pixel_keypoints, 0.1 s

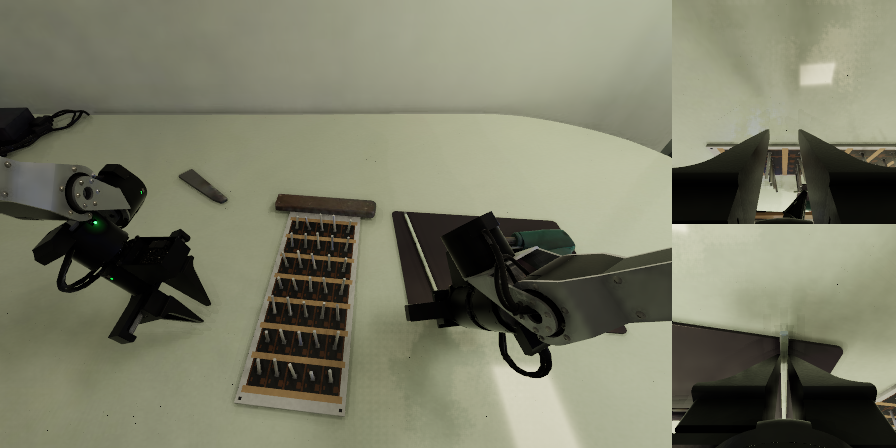R 170 129 511, -6 25 97, -99 9 -9, 6. L -201 126 484, 49 64 59, 10 -72 69, 26. Camera 476, 1 -69 -72

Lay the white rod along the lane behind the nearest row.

R653601427614604445601607444 L295559500369609497359647503
